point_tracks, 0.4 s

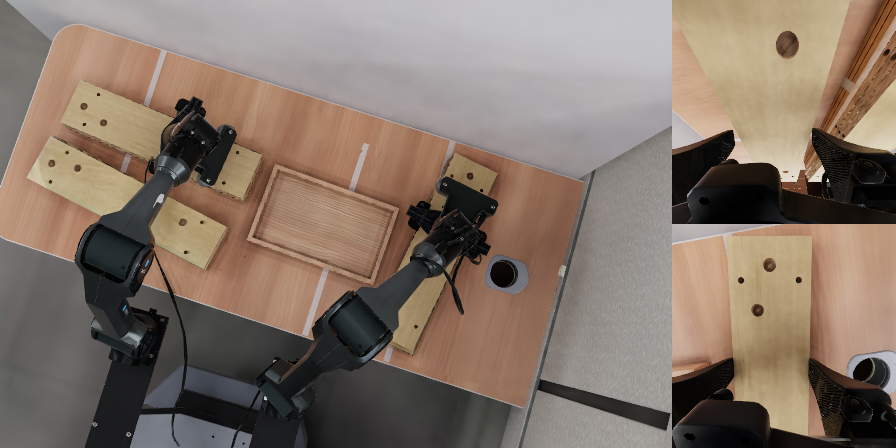R 210 8 1501, 7 -3 100, 88 46 -4, 91. L -311 -155 1484, -38 -5 92, -38 92 -11, 99. Camera 1521, 0 -13 -99
0: (450.4, 230.7, 1.381)
1: (419.6, 214.6, 1.503)
2: (471.2, 241.5, 1.499)
10: (184.9, 138.9, 1.373)
11: (159.4, 170.7, 1.477)
12: (184.7, 113.9, 1.490)

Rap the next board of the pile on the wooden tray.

0: (453.3, 228.9, 1.354)
1: (431.2, 217.2, 1.475)
2: (464.9, 234.4, 1.472)
10: (181.4, 135.9, 1.344)
11: (155.6, 168.5, 1.449)
12: (181.6, 110.2, 1.462)
